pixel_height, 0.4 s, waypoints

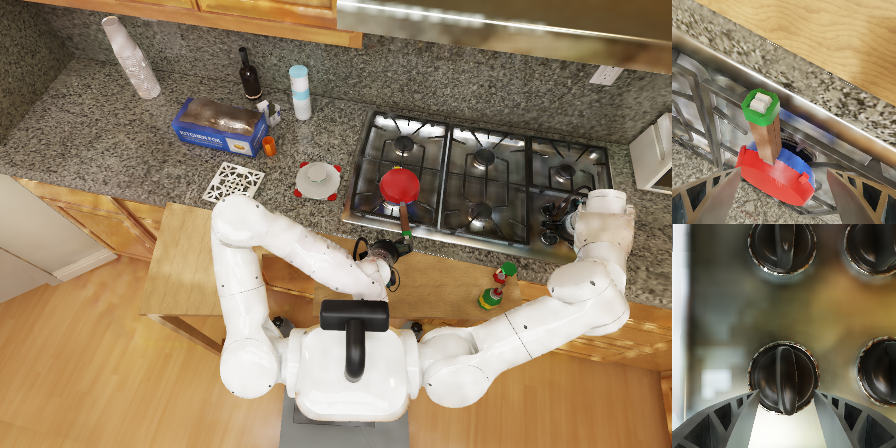R 676 1054 519, 16 94 29, 96 -8 -25, 33. L 152 986 474, 31 66 69, -91 42 0, 49. Camera 1102, -1 88 47, 100 1 0

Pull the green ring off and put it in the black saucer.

R551235086510503500507 L391243106494503482501
